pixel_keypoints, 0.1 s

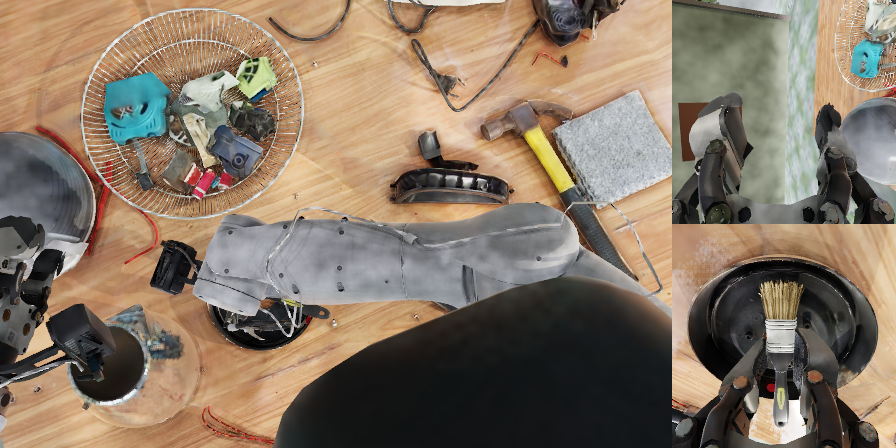R -122 95 1076, -7 20 98, 31 -93 21, 22. L -313 19 770, 21 -87 44, 14 48 87, 59. Camera 1110, 0 -22 -97

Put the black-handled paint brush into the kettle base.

R414586508416611510420591505 L155689500220552502181498497
